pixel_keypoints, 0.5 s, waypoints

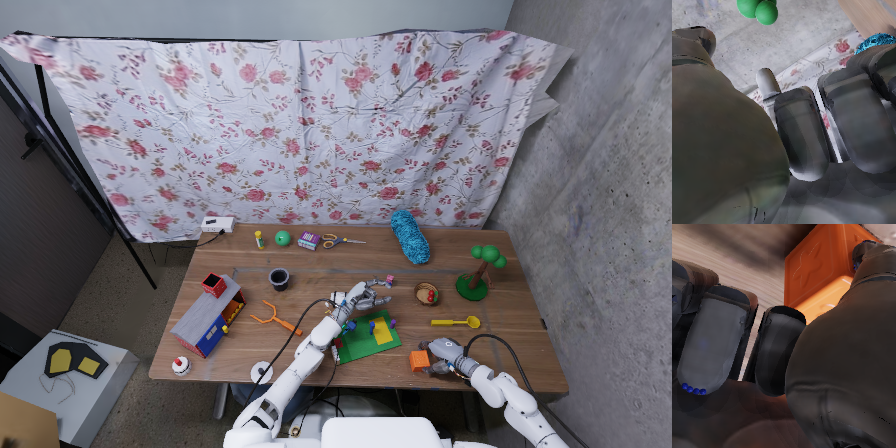R 310 482 1196, -27 64 72, 4 75 -66, 46, tips -61 -141 231, -60 -198 231, -26 -142 131, -7 -150 124, 12 -154 121. L 186 246 1203, 99 7 -7, 10 -59 80, 39, tips -55 141 228, -56 190 228, -20 146 129, -1 149 124, 18 153 119. Camera 1251, 0 -66 -75

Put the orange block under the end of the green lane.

R605683490588698478588707503 L519599500552592503552615496t500500500i500499500
